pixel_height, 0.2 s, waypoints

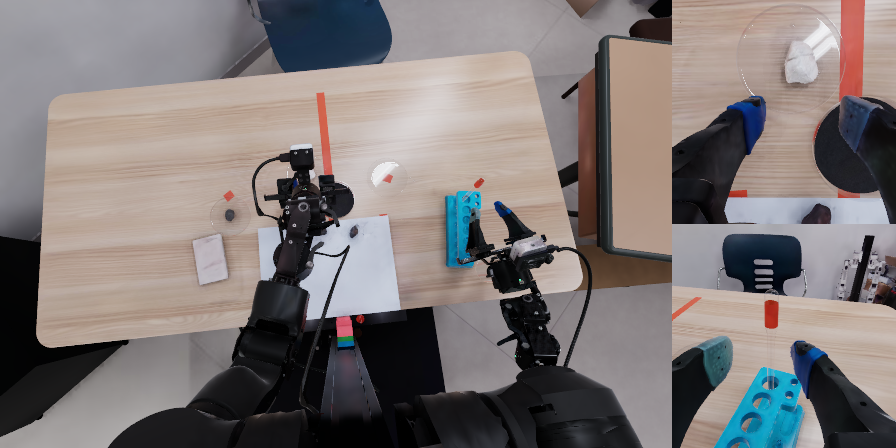R 282 608 144, -26 -1 97, 97 0 26, 40. L -61 696 227, -5 82 57, 100 0 9, 46. Camera 752, 0 98 19, 100 0 0

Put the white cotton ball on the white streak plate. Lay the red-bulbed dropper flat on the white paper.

R486207141499500500499 L309181049500500500499
